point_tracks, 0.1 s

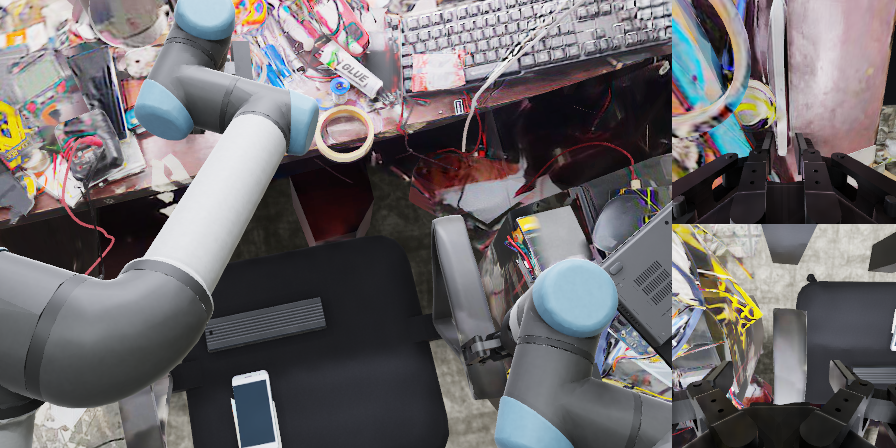R 230 163 1023, 0 33 94, -98 20 -7, 85. L -233 -169 1261, -24 35 91, 13 94 -33, 20. Camera 1157, 0 -33 -94
0: (535.3, 331.2, 0.910)
1: (551.8, 341.5, 1.027)
2: (474.1, 358.5, 1.019)
10: (196.0, 79.9, 1.153)
11: (191.1, 129.8, 1.255)
12: (189.4, 107.6, 1.268)

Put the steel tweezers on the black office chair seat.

0: (535.4, 331.3, 0.910)
1: (551.8, 341.6, 1.027)
2: (474.1, 358.5, 1.019)
10: (195.8, 79.4, 1.151)
11: (190.5, 123.9, 1.257)
12: (189.7, 112.7, 1.263)
